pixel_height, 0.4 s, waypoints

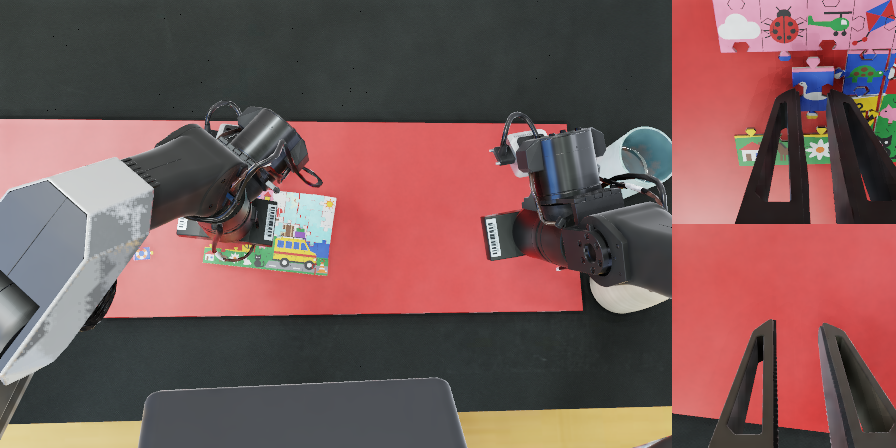R 265 770 155, -5 97 25, 98 -1 20, 20. L -55 827 155, 2 100 1, 99 -1 -11, 13. Camera 852, 8 98 19, 100 -8 0

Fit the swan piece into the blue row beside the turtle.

R508225082500500500499 L229233025500501500498
